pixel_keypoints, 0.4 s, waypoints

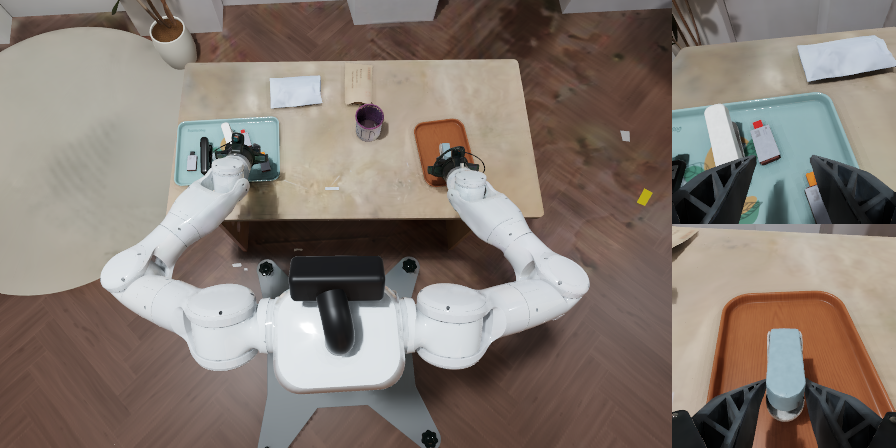R 347 -202 1249, 1 -51 86, 100 -4 -3, 27. L -272 -238 1213, 1 -53 85, 100 6 3, 40. Camera 1189, -1 -30 -95

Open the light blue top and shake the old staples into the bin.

R599422457571409457581399459 L419411455452400450434380455
